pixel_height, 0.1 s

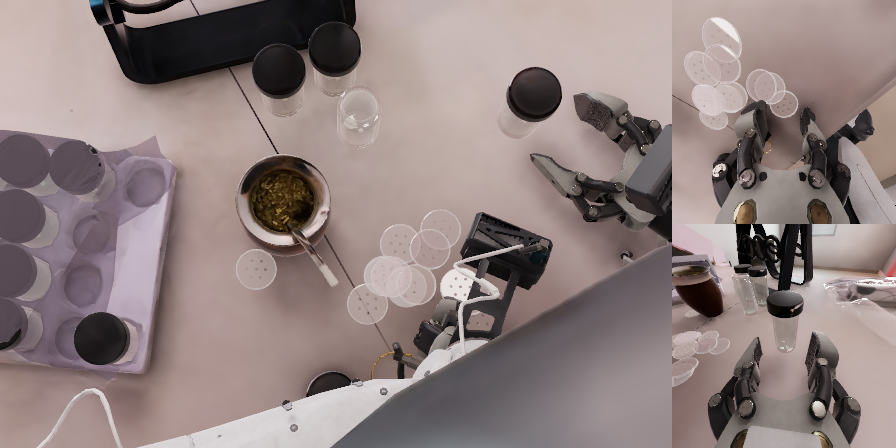R 204 926 232, -80 7 59, 59 0 81, 64. L 127 966 45, 11 95 29, 93 0 -37, 44. Camera 978, 0 99 15, 100 0 0

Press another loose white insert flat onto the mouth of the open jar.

R565133052500500500501 L473338010500500500499
